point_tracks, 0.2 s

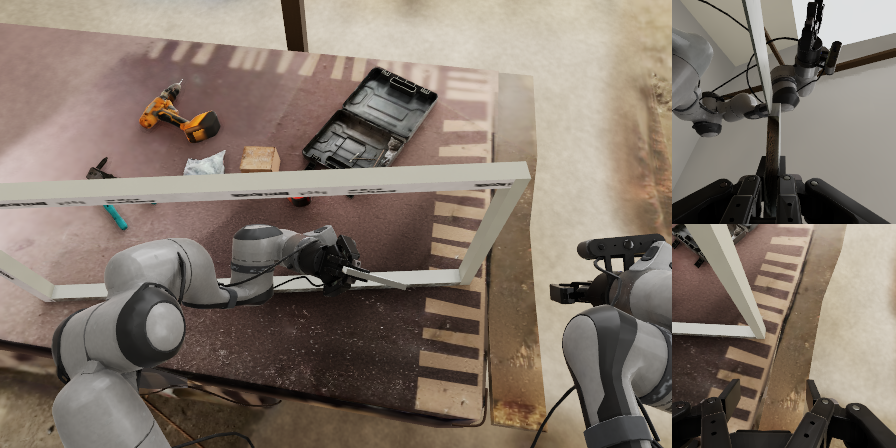R 443 119 848, -2 5 100, 100 -8 2, 67. L 48 98 876, 61 14 -78, 27 -96 4, 12. Camera 1193, -2 -49 -87
0: (612.9, 294.3, 0.728)
1: (549.6, 289.7, 0.847)
2: (595.5, 285.9, 0.849)
10: (324.3, 261.9, 0.970)
11: (363.2, 266.4, 0.877)
12: (358.8, 282.5, 0.876)

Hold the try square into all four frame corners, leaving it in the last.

0: (612.6, 294.3, 0.728)
1: (549.4, 289.6, 0.847)
2: (595.4, 285.8, 0.849)
10: (288.8, 286.3, 0.954)
11: (322.5, 309.4, 0.864)
12: (318.6, 318.8, 0.866)
